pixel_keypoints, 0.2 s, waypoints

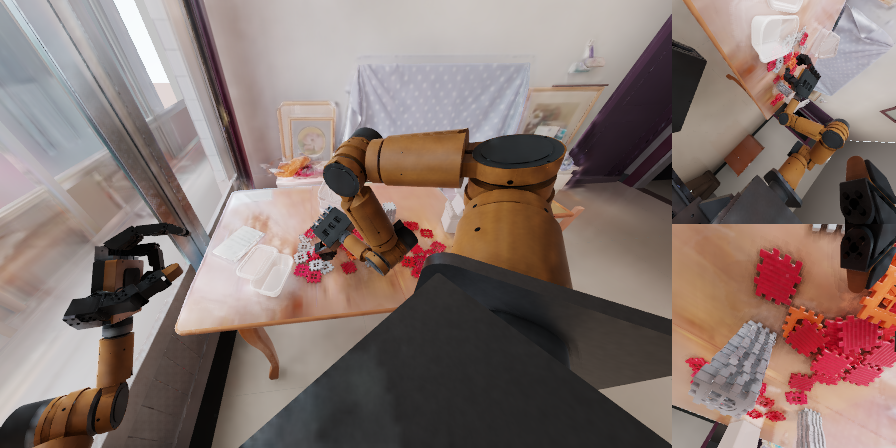R -14 81 895, 28 59 76, 5 78 -62, 51, tips -93 -73 150, -112 -133 147, -79 -142 150, -38 -91 41, -19 -109 34. L -335 66 463, 97 -19 18, -26 -71 65, 69, tips -94 70 152, -117 143 154, -92 160 151, -37 91 42, -18 109 35. Base. Head -38 42. Camera 686, 0 -75 -66

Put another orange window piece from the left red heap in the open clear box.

R485501491494518488495536497i500500499r500500501l500500500 L279565500348524496339571505t500500500i500500500m500500500r500500500l500500500 E500500
